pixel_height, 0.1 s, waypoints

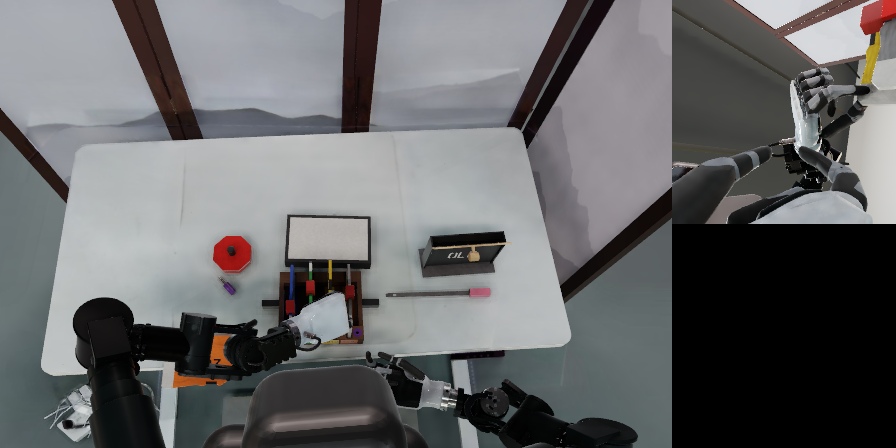R 95 1106 247, -56 -67 50, -68 71 19, 23, tips -29 132 183, -35 171 192, -34 130 137, -57 132 135, -75 133 133. L 10 1137 330, 0 96 29, 100 -1 3, 5, tips 45 135 178, 51 158 186, 48 129 136, 70 131 131, 89 132 128. Camera 1275, 2 90 43, 100 -2 0

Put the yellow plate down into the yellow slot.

R375354170500500500505t500501500i500499500 L331319122500501500495t500500500
